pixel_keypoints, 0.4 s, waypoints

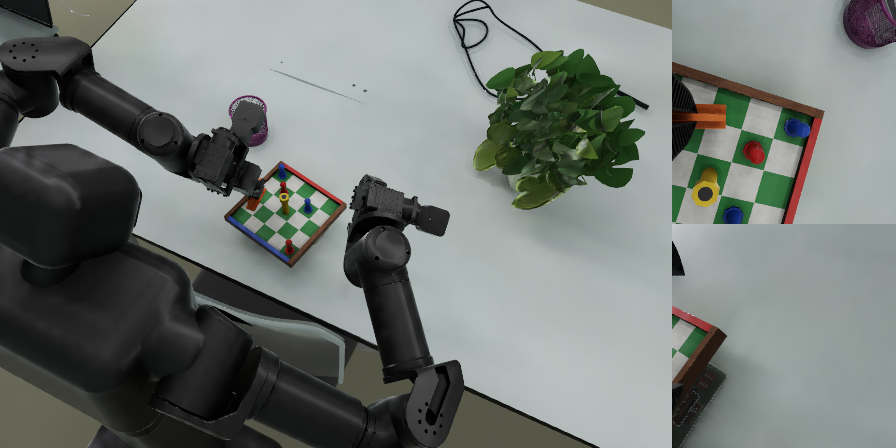R 46 -35 1270, -19 -3 98, -27 96 -2, 70. L -171 -68 1304, 13 21 97, 92 33 -20, 5. Camera 1236, 0 -51 -86

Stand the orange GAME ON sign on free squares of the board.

R537475500528444500517504500 L401431504422458504414453503
